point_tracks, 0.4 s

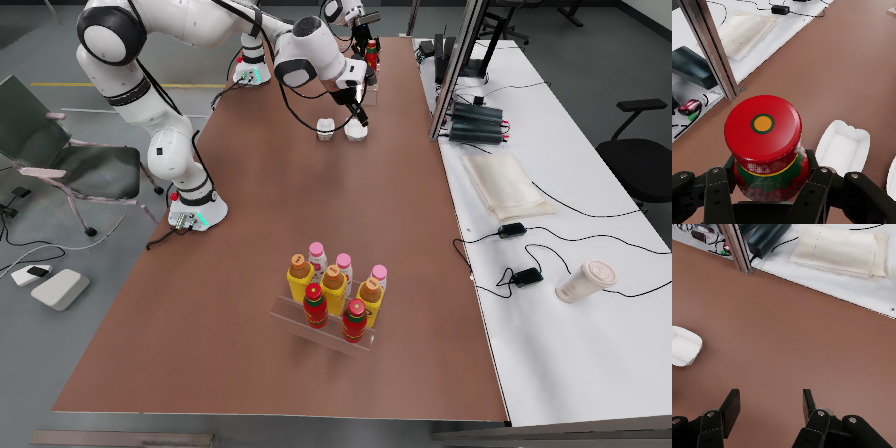R 82 -354 987, 46 31 83, 42 75 -51, 62. L 168 -756 1376, 38 90 20, -86 42 -30, 58. Camera 930, 0 -59 -80
0: (344.9, 94.5, 0.887)
1: (354.9, 111.9, 1.008)
2: (366.2, 125.7, 0.966)
10: (362.6, 36.1, 1.352)
11: (364.9, 64.7, 1.364)
12: (378.6, 60.4, 1.387)

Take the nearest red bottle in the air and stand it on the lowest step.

0: (341.5, 104.5, 0.867)
1: (357.6, 123.8, 0.980)
2: (362.9, 139.5, 0.932)
10: (364.0, 33.3, 1.397)
11: (369.5, 60.5, 1.415)
12: (378.7, 56.9, 1.437)
